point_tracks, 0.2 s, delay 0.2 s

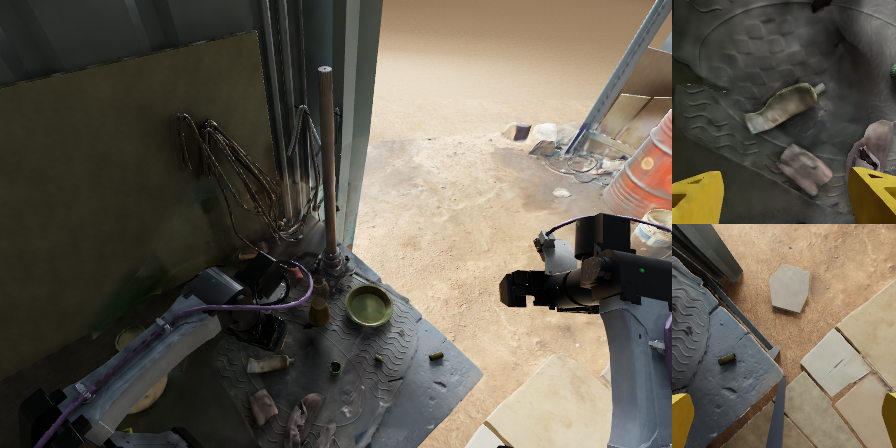R 385 138 661, 1 29 96, 100 6 -3, 93. L -157 231 717, 4 51 86, 95 25 -19, 58. Camera 867, 2 -69 -73
0: (575.9, 288.5, 0.546)
1: (505.2, 293.2, 0.662)
2: (564.3, 296.9, 0.659)
10: (246.0, 318.1, 0.614)
11: (278.2, 339.7, 0.710)
12: (244.5, 328.0, 0.725)

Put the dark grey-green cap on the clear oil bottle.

10: (302.8, 335.2, 0.664)
11: (322.1, 357.3, 0.755)
12: (292.0, 349.2, 0.765)
